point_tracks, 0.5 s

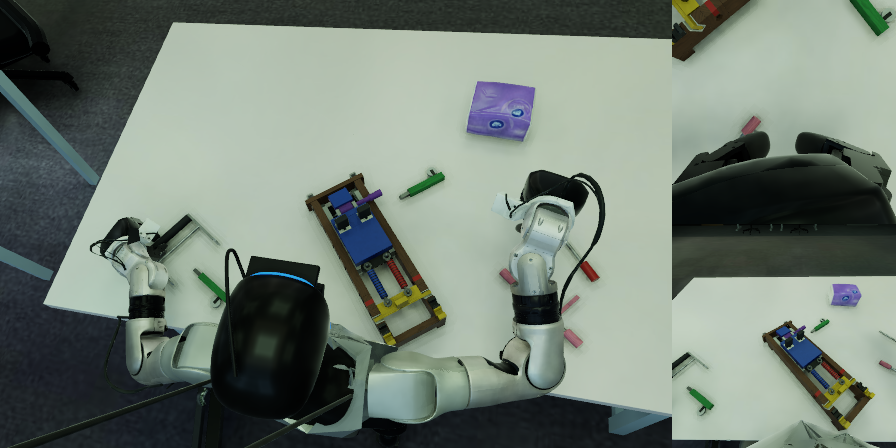R 308 -9 818, -16 40 90, 22 -88 42, 20, tips -28 72 128, -28 100 122, -56 44 53. L -369 41 1048, 52 10 85, -58 -68 44, 17, tips 22 71 121, 27 99 123, 53 40 49. Camera 902, -14 -45 -88
0: (567.3, 184.5, 0.709)
1: (524.3, 229.6, 0.810)
2: (525.6, 208.2, 0.826)
3: (-0.028, 0.072, 0.128)
4: (-0.028, 0.100, 0.122)
5: (-0.056, 0.044, 0.053)
10: (107.5, 238.9, 0.946)
11: (155.8, 237.4, 1.056)
12: (163.3, 249.6, 1.040)
13: (0.022, 0.071, 0.121)
14: (0.027, 0.099, 0.123)
15: (0.053, 0.040, 0.049)

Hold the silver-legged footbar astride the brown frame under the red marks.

0: (566.5, 181.7, 0.695)
1: (525.5, 226.7, 0.799)
2: (529.2, 195.0, 0.817)
3: (-0.029, 0.070, 0.128)
4: (-0.028, 0.102, 0.123)
10: (103.9, 232.1, 0.927)
11: (154.9, 234.0, 1.033)
12: (159.0, 240.9, 1.025)
